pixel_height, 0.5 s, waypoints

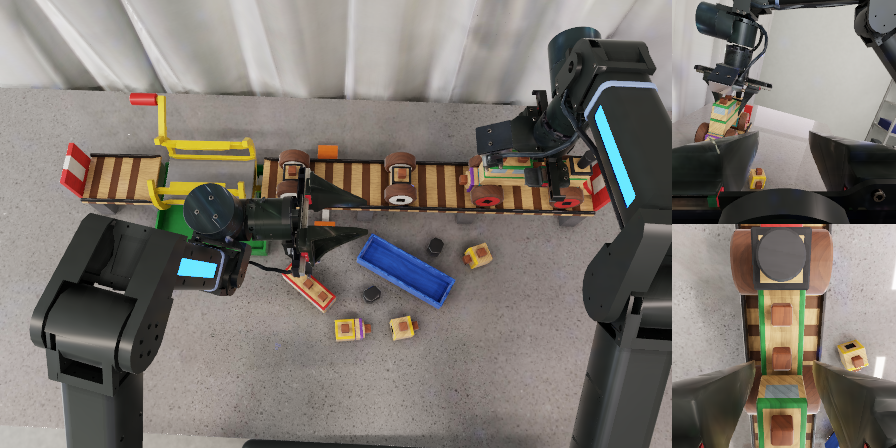R 294 697 335, 1 100 -1, -3 -1 -100, 46. L 24 615 226, 100 -5 0, -1 -26 -96, 46. Camera 845, -1 94 33, 100 1 0

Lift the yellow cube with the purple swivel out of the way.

R556185184501501502501 L358216229500500500501
